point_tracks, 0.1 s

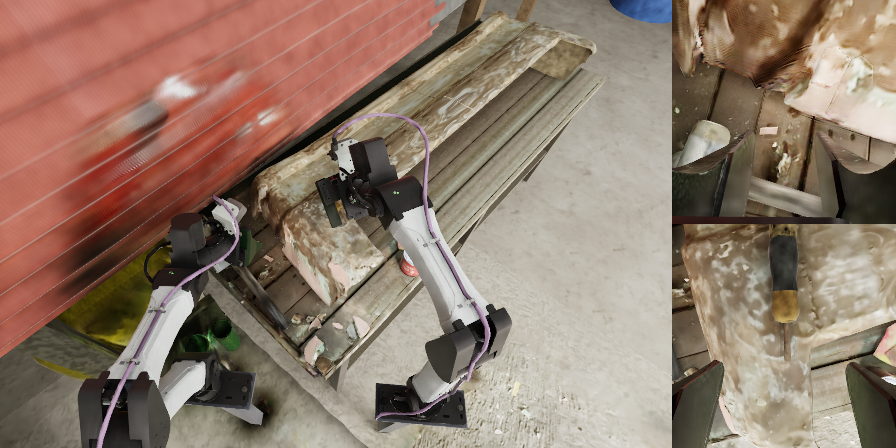R 25 -40 826, -37 -12 92, 87 -40 29, 86. L -209 40 905, 52 -39 76, 84 41 -36, 43. Camera 965, 3 -54 -84
0: (371.6, 211.0, 0.715)
1: (326.6, 215.5, 0.811)
2: (367.1, 197.2, 0.842)
10: (213.1, 263.4, 0.813)
11: (260.8, 246.0, 0.893)
12: (241.4, 235.0, 0.916)

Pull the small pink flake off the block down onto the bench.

0: (373.0, 208.3, 0.707)
1: (326.7, 212.5, 0.801)
2: (367.9, 193.3, 0.832)
10: (223.6, 260.8, 0.841)
11: (272.7, 245.5, 0.906)
12: (256.0, 231.4, 0.931)
